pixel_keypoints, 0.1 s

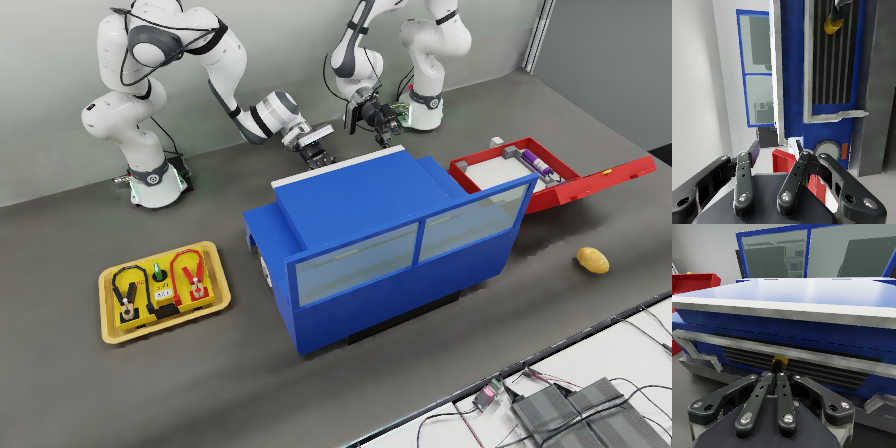R 2 -113 1423, 57 81 -15, -77 46 -44, 0. L 183 -254 1418, 43 73 -54, -5 61 79, 58. Camera 1077, 0 -70 -71

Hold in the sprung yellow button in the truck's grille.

R483405495507450496502454495 L541349492558397490562372494
